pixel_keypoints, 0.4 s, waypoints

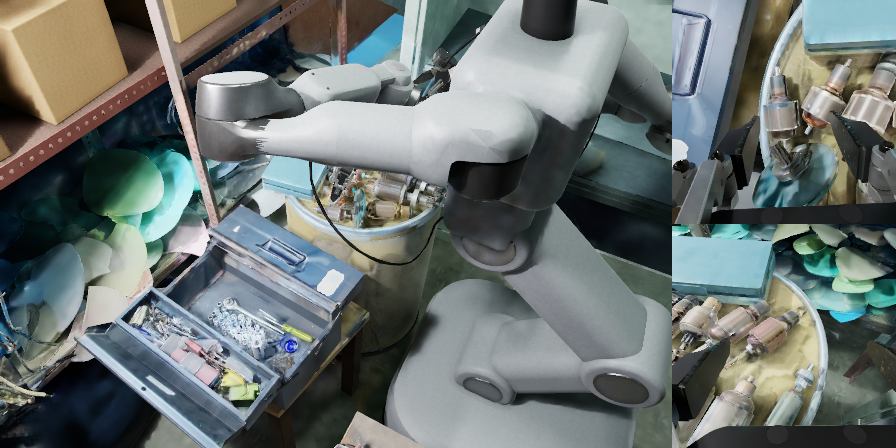R 187 -330 1342, -79 23 56, 23 -75 63, 100. L 4 -77 1193, -29 60 74, 29 -69 67, 51. Camera 1109, 0 -66 -75

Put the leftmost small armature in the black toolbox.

L522400491510442490503470493
